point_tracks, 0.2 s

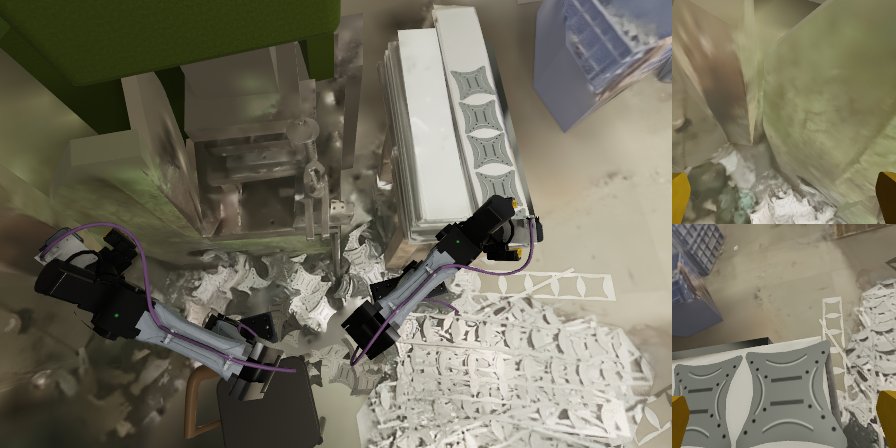R 434 11 885, 84 -6 53, 9 100 -2, 93. L -507 60 751, -63 -40 66, 69 -69 23, 93. Camera 1748, 0 -31 -95
0: (484.0, 232.2, 0.821)
1: (512.8, 205.3, 0.887)
2: (517.4, 251.6, 0.884)
10: (101.6, 282.8, 0.672)
11: (112.6, 233.9, 0.764)
12: (66.1, 272.7, 0.738)

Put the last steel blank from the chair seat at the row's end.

done
